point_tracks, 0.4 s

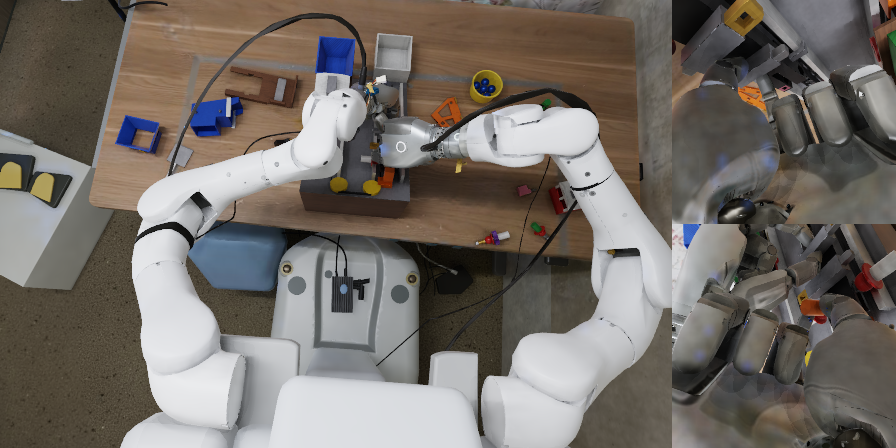R 119 -151 857, 3 -30 95, 97 22 4, 9, tips -55 -152 232, -55 -170 234, -29 -143 139, -8 -144 134, 11 -149 126. L 128 -203 926, 19 52 84, 3 -85 52, 12, tips -60 156 217, -60 178 219, -33 153 124, -12 156 120, 8 161 112. Camera 1037, 0 -20 -98
0: (399.9, 160.5, 0.743)
1: (386.0, 150.0, 0.857)
2: (399.6, 153.2, 0.858)
3: (-0.055, -0.152, 0.232)
4: (-0.055, -0.170, 0.234)
5: (-0.029, -0.143, 0.139)
6: (-0.008, -0.144, 0.134)
7: (0.011, -0.149, 0.126)
10: (388.3, 92.4, 0.826)
11: (392.2, 128.9, 0.934)
12: (392.8, 139.4, 0.918)
13: (-0.060, 0.156, 0.217)
14: (-0.060, 0.178, 0.219)
15: (-0.033, 0.153, 0.124)
16: (-0.012, 0.156, 0.120)
17: (0.008, 0.161, 0.112)

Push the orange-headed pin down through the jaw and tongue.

0: (399.0, 164.9, 0.751)
1: (387.5, 154.4, 0.865)
2: (396.6, 156.6, 0.866)
10: (389.3, 93.5, 0.826)
11: (393.2, 132.1, 0.932)
12: (393.5, 138.6, 0.921)
13: (-0.059, 0.156, 0.217)
14: (-0.060, 0.177, 0.219)
